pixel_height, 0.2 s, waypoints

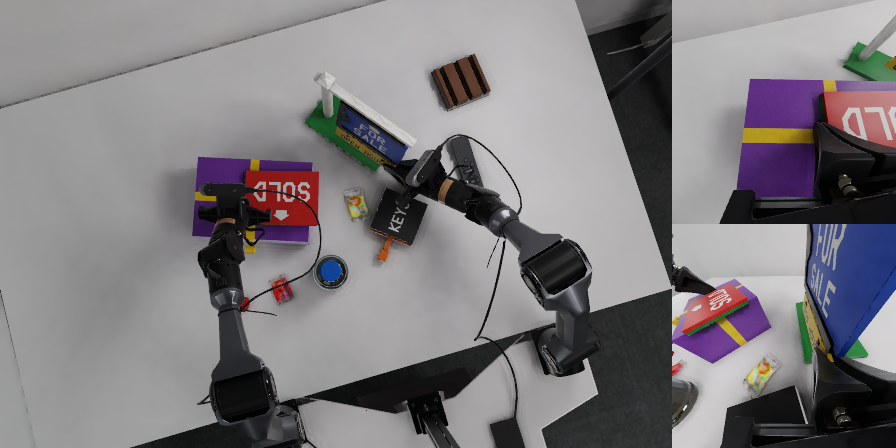R 105 1412 269, -79 43 44, 57 23 79, 5. L -204 1368 198, 3 80 60, 100 0 -4, 0. Camera 1470, -1 99 10, 100 1 0

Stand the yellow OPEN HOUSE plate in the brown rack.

R389168064501500500495 L246198103500501500500
